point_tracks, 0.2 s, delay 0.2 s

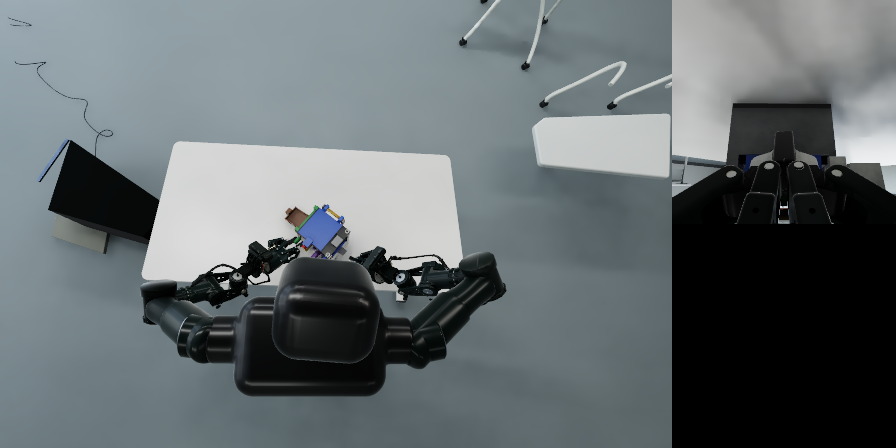R 60 130 1237, -56 -19 80, -62 74 -25, 3. L -142 68 1245, 63 -44 64, 76 52 -39, 32. Camera 1283, 1 -31 -95
0: (373.8, 269.4, 1.141)
1: (354.4, 257.1, 1.240)
2: (350.6, 261.9, 1.235)
10: (273.0, 258.7, 1.168)
11: (302.4, 246.1, 1.235)
12: (292.5, 238.5, 1.255)

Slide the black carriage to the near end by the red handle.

0: (373.8, 269.3, 1.141)
1: (354.4, 257.0, 1.240)
2: (350.6, 261.9, 1.234)
10: (269.0, 255.7, 1.178)
11: (300.8, 244.5, 1.229)
12: (292.2, 238.7, 1.262)
